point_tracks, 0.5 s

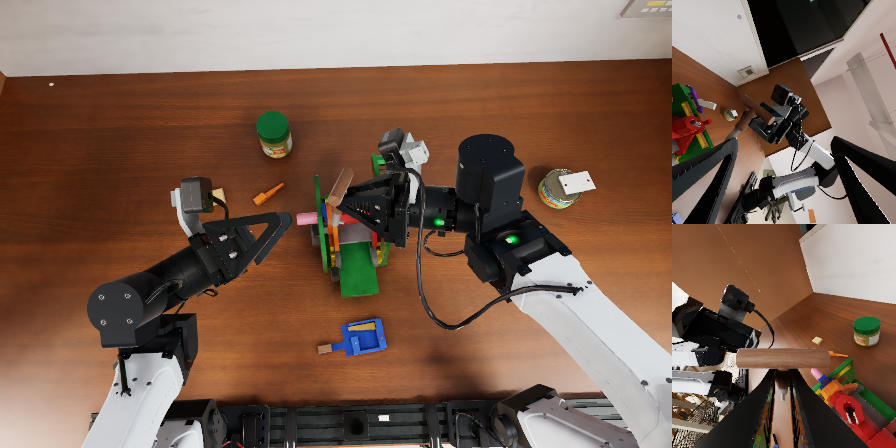R 13 -32 562, -95 -10 28, 29 -60 75, 15. L -71 -3 505, 87 -49 -3, -2 3 -100, 92. Camera 785, -1 -36 -93
0: (435.9, 208.2, 0.528)
1: (342.3, 207.5, 0.549)
2: (349.2, 193.2, 0.576)
10: (193.1, 269.6, 0.508)
11: (269.6, 223.3, 0.449)
12: (284.1, 220.7, 0.561)

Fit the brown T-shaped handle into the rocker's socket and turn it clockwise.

0: (442.3, 211.3, 0.551)
1: (357.8, 198.2, 0.594)
2: (362.9, 187.1, 0.602)
10: (193.0, 269.4, 0.508)
11: (269.4, 223.0, 0.449)
12: (284.0, 220.5, 0.561)
